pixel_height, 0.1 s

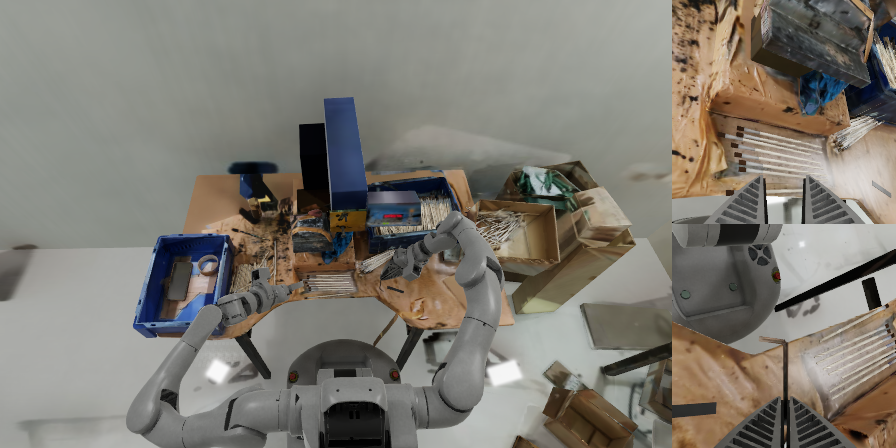R 179 1346 669, -55 84 -3, -81 -52 27, 3. L -150 1277 599, 47 70 54, 83 -56 0, 28. Camera 1445, 0 83 56, 100 0 0

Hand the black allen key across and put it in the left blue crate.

R380277101498504503497 L307285166500500495499
